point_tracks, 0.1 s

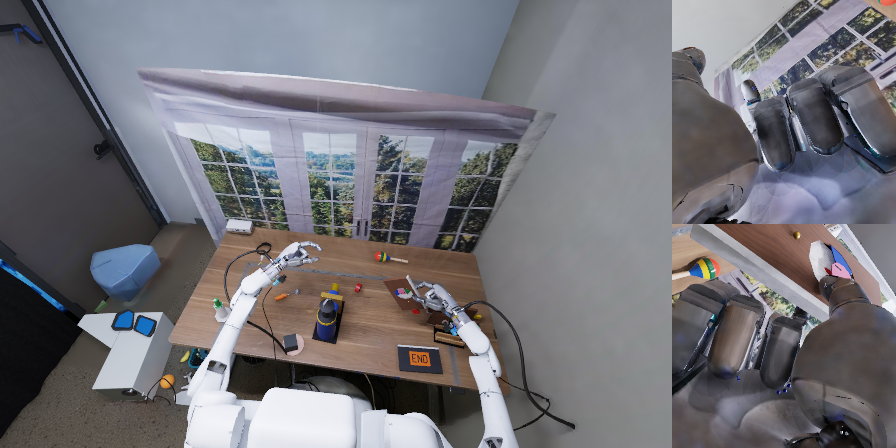R 307 277 1133, -89 10 44, -29 63 -73, 9, tips -39 -159 222, -38 -177 223, -17 -148 123, 4 -150 118, 19 -160 112. L -71 123 1123, 98 20 -8, 18 -60 78, 39, tips -70 136 225, -72 186 225, -34 144 124, -13 145 122, 3 152 113. Camera 1280, 4 -69 -72
0: (445.1, 293.7, 1.081)
1: (413.5, 290.6, 1.144)
2: (412.8, 296.5, 1.123)
3: (-0.039, -0.159, 0.222)
4: (-0.038, -0.177, 0.223)
5: (-0.017, -0.148, 0.123)
6: (0.004, -0.150, 0.118)
7: (0.019, -0.160, 0.112)
10: (288.7, 248.8, 1.132)
11: (319.7, 250.1, 1.146)
12: (316.3, 260.2, 1.100)
13: (-0.070, 0.136, 0.225)
14: (-0.072, 0.186, 0.225)
15: (-0.034, 0.144, 0.124)
16: (-0.013, 0.145, 0.122)
17: (0.003, 0.152, 0.113)

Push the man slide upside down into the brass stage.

0: (432.2, 289.0, 1.083)
1: (400.3, 283.3, 1.127)
2: (399.8, 287.2, 1.112)
3: (-0.039, -0.159, 0.223)
4: (-0.038, -0.176, 0.223)
10: (295.2, 246.5, 1.125)
11: (326.3, 248.3, 1.132)
12: (322.5, 258.1, 1.087)
